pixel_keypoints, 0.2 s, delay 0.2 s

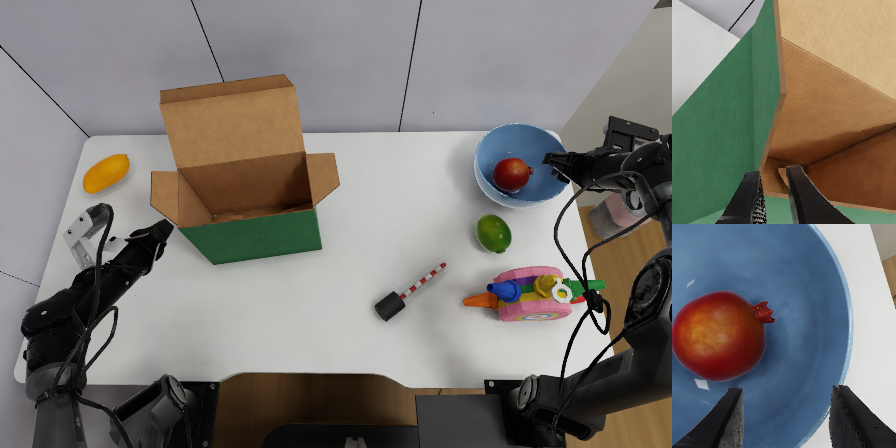R 451 -100 799, 1 -11 99, 95 30 2, 39. L -292 9 692, 28 -57 78, 70 -44 -57, 13. Camera 862, -4 -41 -91

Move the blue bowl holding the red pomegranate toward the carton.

R781422514725418512755435512 L281604487334524490327534487
